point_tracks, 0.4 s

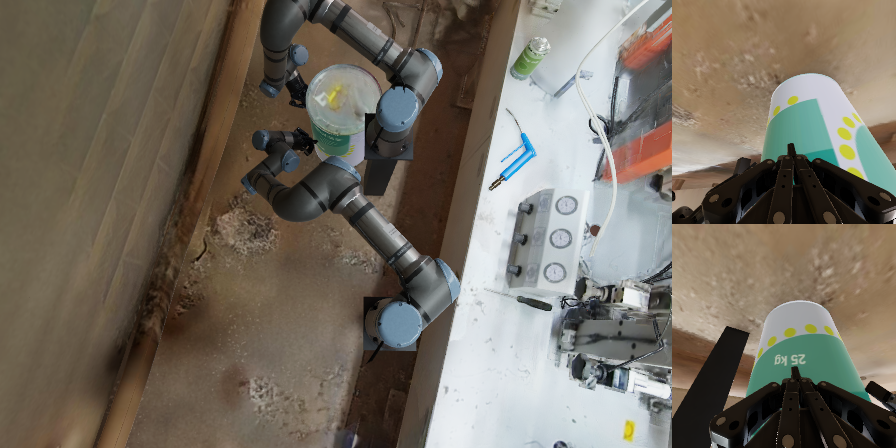R -90 -344 1914, 61 -12 79, -44 -88 20, 0. L -110 -486 1938, 43 63 64, 74 -65 15, 0. Camera 1435, 0 -20 -98
0: (295.1, 141.4, 1.820)
1: (315.5, 144.1, 1.912)
2: (313.5, 140.0, 1.916)
10: (296.4, 86.3, 1.861)
11: (311.9, 108.2, 1.939)
12: (308.3, 111.1, 1.937)

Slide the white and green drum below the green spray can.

0: (300.5, 138.8, 1.816)
1: (321.1, 142.3, 1.906)
2: (319.3, 138.2, 1.911)
10: (302.1, 84.5, 1.856)
11: (317.4, 106.6, 1.934)
12: (313.8, 109.5, 1.931)
